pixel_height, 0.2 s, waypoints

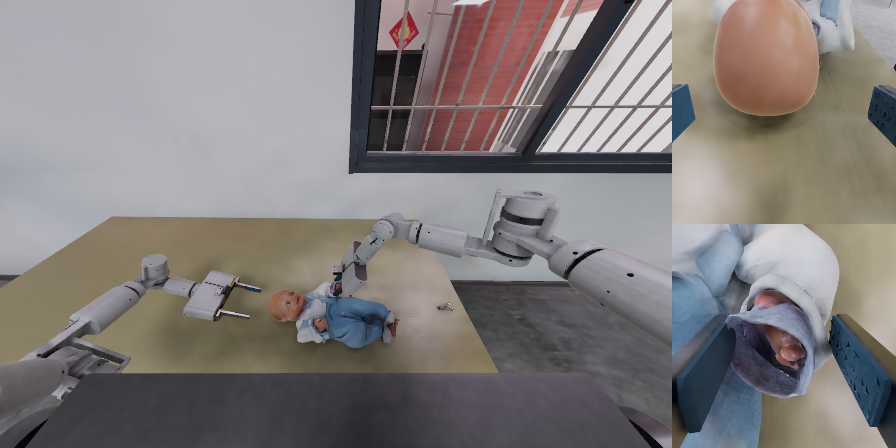R -1 635 399, -41 91 3, 4 -1 100, 50. L -308 650 345, 94 33 -6, -5 -5 -100, 94. Base. Camera 739, 0 64 77, 100 1 0

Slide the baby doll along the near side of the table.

R336286104500498500461 L253302089 B500500500
